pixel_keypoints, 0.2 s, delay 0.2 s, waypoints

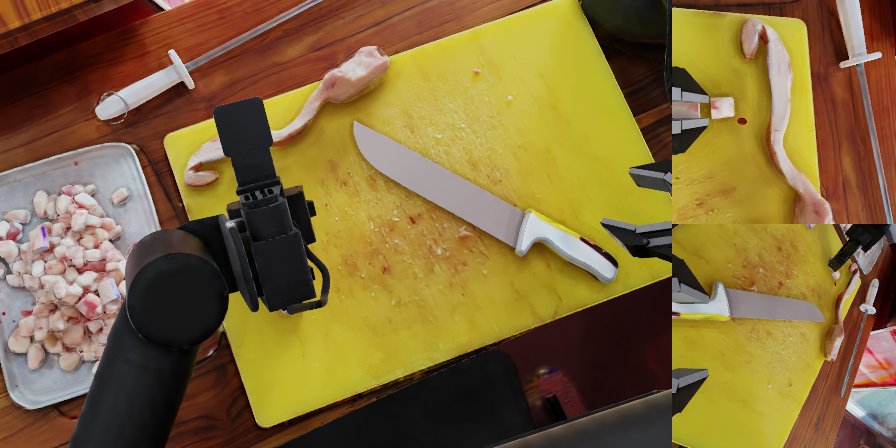R 298 -21 729, -59 -21 78, 52 -84 17, 55. L -75 -22 815, -10 -21 97, 97 -25 5, 14. Camera 836, 0 -20 -98

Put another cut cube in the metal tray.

R887508500773518500809421500 L346526437371481446345491446
